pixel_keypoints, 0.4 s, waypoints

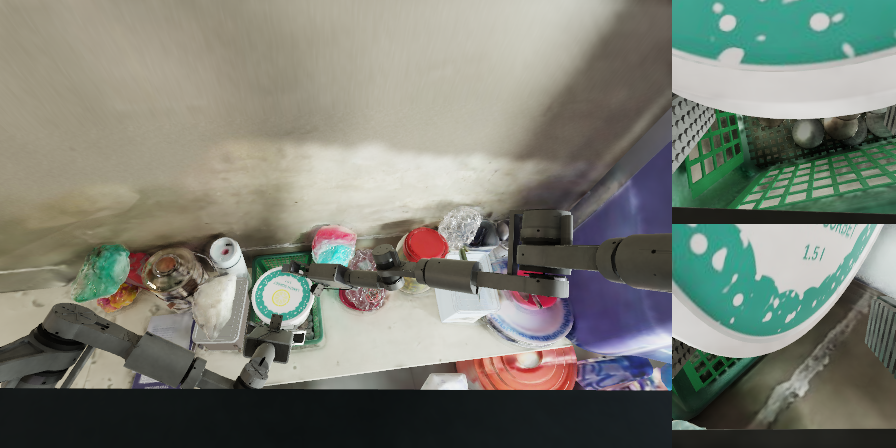R -117 139 911, -75 4 66, -62 -39 -68, 79. L -156 279 875, -5 6 100, 98 18 4, 81. Base. Head 0 54. Camera 943, 1 -58 -81

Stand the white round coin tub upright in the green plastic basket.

R490581511472585513445568507 L438674514461659512428650512 B500500500 E500500
